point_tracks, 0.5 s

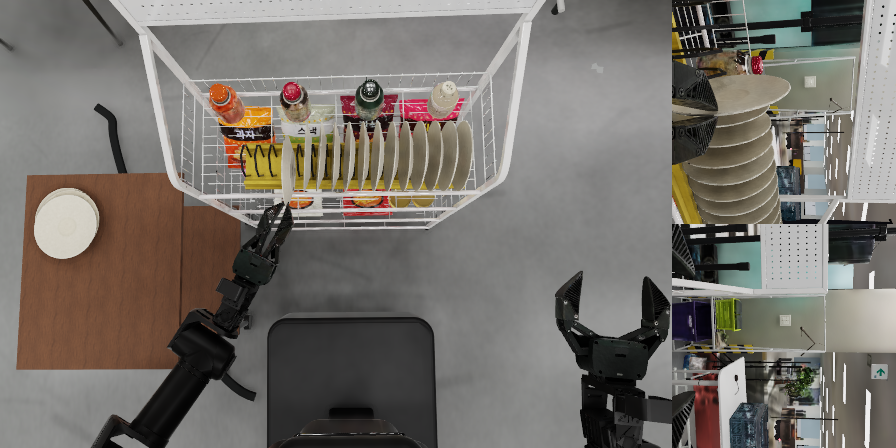R 426 61 715, 9 -99 10, 100 8 -5, 94. L -109 -35 984, 44 -90 8, 90 43 -7, 3. Camera 1097, -4 -10 -99
0: (611.0, 343.0, 0.703)
1: (575.4, 260.3, 0.718)
2: (651.4, 266.9, 0.713)
10: (259.0, 258.9, 0.975)
11: (289.3, 209.9, 0.983)
12: (279.5, 205.2, 0.985)

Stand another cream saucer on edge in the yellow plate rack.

0: (610.8, 343.0, 0.703)
1: (575.2, 260.3, 0.718)
2: (651.2, 266.8, 0.713)
10: (261.6, 242.2, 1.011)
11: (289.9, 194.7, 1.020)
12: (281.7, 190.9, 1.021)
